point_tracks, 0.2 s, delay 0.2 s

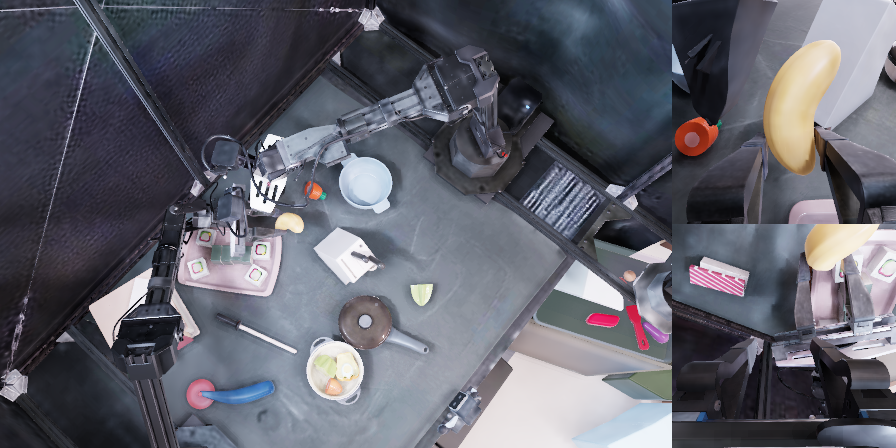R -152 -72 1201, -35 20 92, -20 94 -28, 46. L -117 -2 1265, 97 5 26, 3 95 -30, 29. Camera 1301, -1 -28 -96
0: (276.7, 172.1, 1.091)
1: (265.3, 173.8, 1.210)
2: (257.6, 203.6, 1.191)
10: (224.8, 220.3, 1.235)
11: (281.5, 234.1, 1.258)
12: (281.4, 212.2, 1.273)

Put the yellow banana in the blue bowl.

0: (276.8, 172.2, 1.091)
1: (265.3, 173.8, 1.210)
2: (257.6, 203.8, 1.191)
10: (228.3, 217.2, 1.235)
11: (285.4, 226.7, 1.253)
12: (285.6, 212.9, 1.261)
